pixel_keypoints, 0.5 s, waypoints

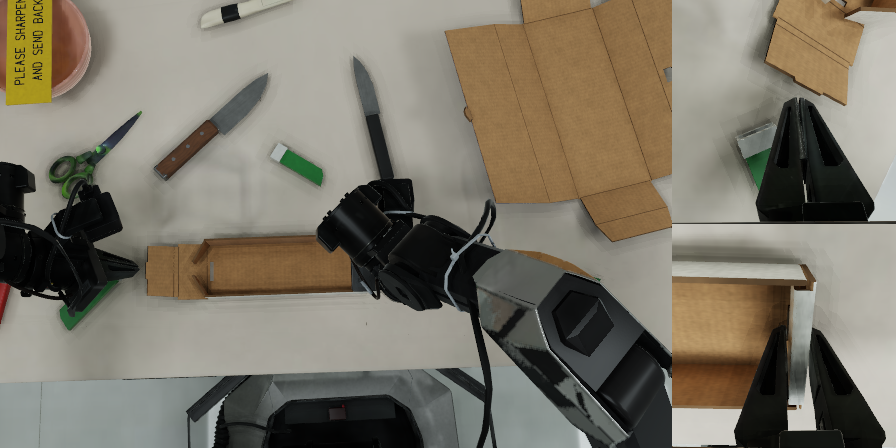R 69 53 891, -1 2 100, 100 -3 1, 9. L -256 55 868, 59 13 80, 46 76 -46, 0. Camera 909, 0 -19 -98

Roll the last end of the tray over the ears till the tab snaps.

R564569500547564500563563500 L219563522312582516299559527
